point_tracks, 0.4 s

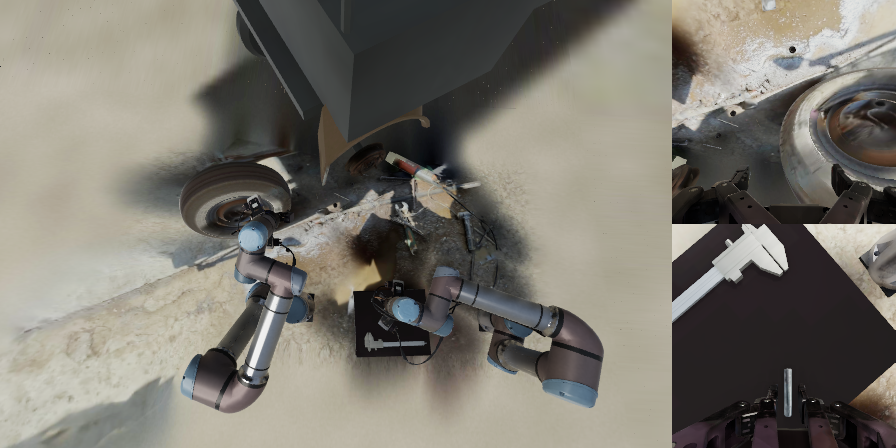R 221 340 1203, 0 22 97, -77 -62 14, 24. L -231 -46 1103, 2 -28 96, -100 -2 2, 88. Camera 1480, 0 -23 -97
0: (394.5, 306.5, 1.086)
1: (392.9, 308.4, 1.200)
2: (384.5, 301.4, 1.206)
10: (268.5, 220.5, 0.987)
11: (262.2, 211.9, 1.103)
12: (290.1, 212.4, 1.102)

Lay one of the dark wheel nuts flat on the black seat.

0: (396.0, 306.5, 1.067)
1: (394.2, 308.4, 1.181)
2: (385.8, 301.2, 1.188)
